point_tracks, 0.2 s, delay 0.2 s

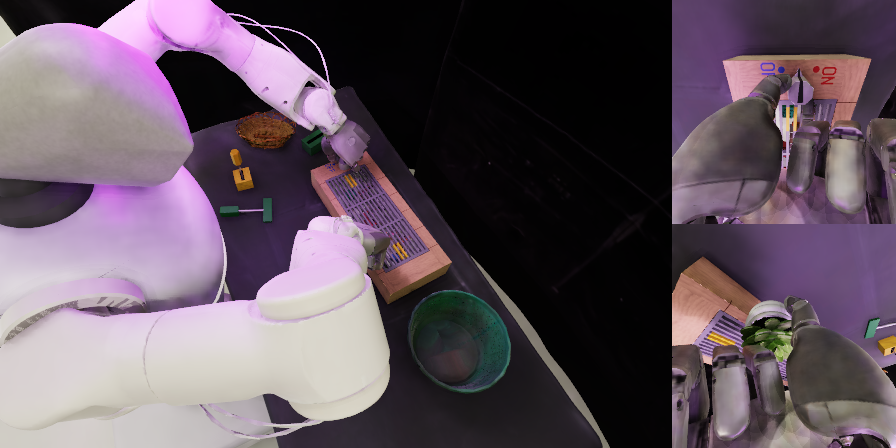R 51 84 869, 6 60 80, -85 45 -27, 59, tips -56 -61 201, -53 -134 201, -26 -77 97, -6 -79 92, 12 -86 83. L 21 -167 1054, -5 14 99, 94 33 0, 27, tips -46 79 195, -45 117 195, -27 81 94, -5 83 90, 13 89 80. Camera 891, 0 -53 -85
0: (357.7, 229.9, 0.774)
1: (373.2, 253.0, 0.880)
2: (343.9, 269.6, 0.858)
3: (-0.056, -0.061, 0.201)
4: (-0.053, -0.134, 0.201)
5: (-0.026, -0.077, 0.097)
6: (-0.006, -0.079, 0.092)
7: (0.012, -0.086, 0.083)
10: (346.9, 148.2, 0.935)
11: (351.8, 165.8, 1.054)
12: (335.6, 160.1, 1.054)
13: (-0.046, 0.079, 0.195)
14: (-0.045, 0.117, 0.195)
15: (-0.027, 0.081, 0.094)
16: (-0.005, 0.083, 0.090)
17: (0.013, 0.089, 0.080)

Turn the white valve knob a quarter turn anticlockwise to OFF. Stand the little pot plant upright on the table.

0: (357.2, 281.1, 0.764)
1: (364.8, 303.6, 0.864)
2: (350.7, 310.8, 0.855)
10: (353.5, 145.9, 0.936)
11: (351.7, 162.7, 1.056)
12: (335.5, 161.8, 1.048)
